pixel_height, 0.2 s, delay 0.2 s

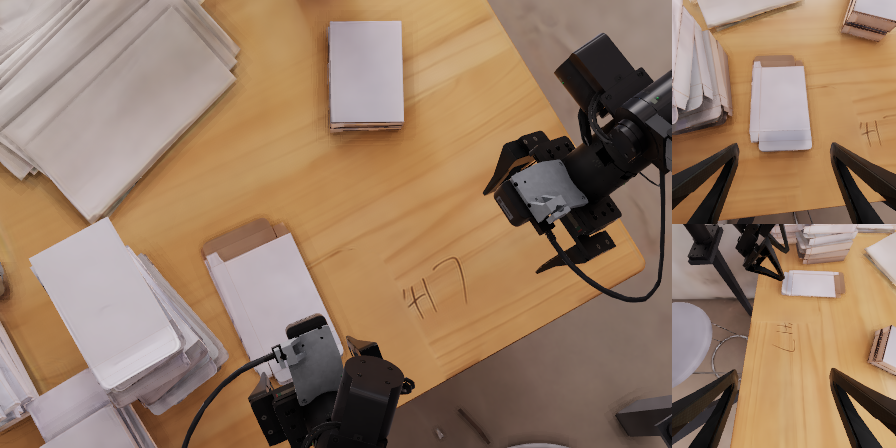R 196 1127 232, -57 73 -38, -53 4 85, 98. L -29 1190 90, -26 76 59, 92 1 40, 97. Camera 1264, 0 98 20, 100 0 0

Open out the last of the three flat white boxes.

R521226137500500500501 L310364055500498501501
